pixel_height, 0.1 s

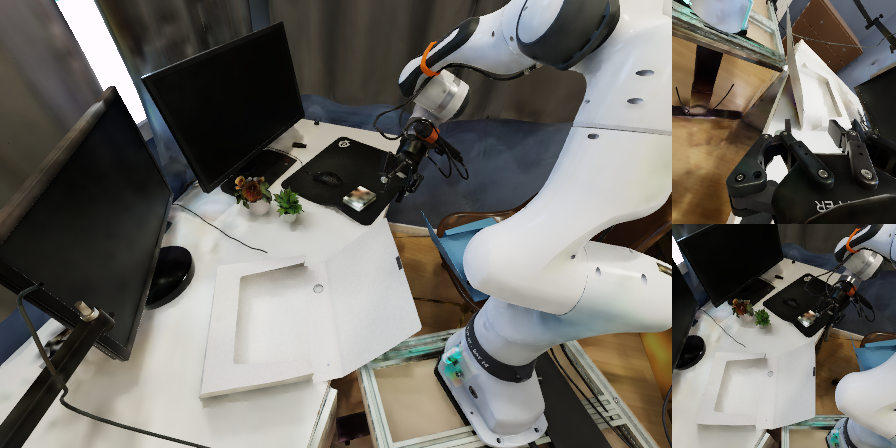R 151 532 605, -42 53 -74, -80 -59 4, 56. Camera 733, 0 73 68, 100 0 0

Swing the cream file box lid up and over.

R394202201494486513499
